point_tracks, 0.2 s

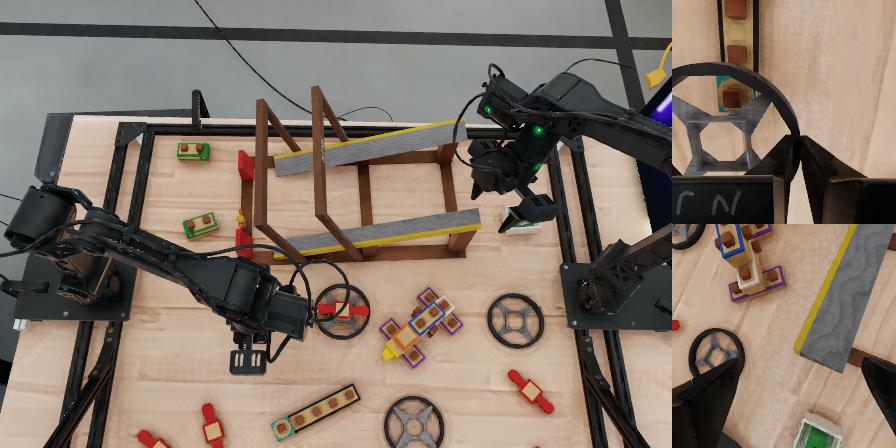R 268 -23 950, -28 69 67, -41 -71 56, 78. L -139 181 958, 0 40 92, 1 92 -40, 5. Camera 1029, 1 -40 -92
0: (526.5, 156.9, 0.870)
1: (507.5, 230.9, 0.923)
2: (475.0, 191.3, 0.978)
10: (246.1, 310.3, 0.849)
11: (255.9, 335.2, 0.953)
12: (256.5, 320.8, 0.964)

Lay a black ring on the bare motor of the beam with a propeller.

0: (532.2, 150.5, 0.893)
1: (510.8, 223.1, 0.944)
2: (479.3, 184.3, 0.999)
10: (260.5, 311.3, 0.847)
11: (268.5, 334.6, 0.953)
12: (269.7, 323.2, 0.961)
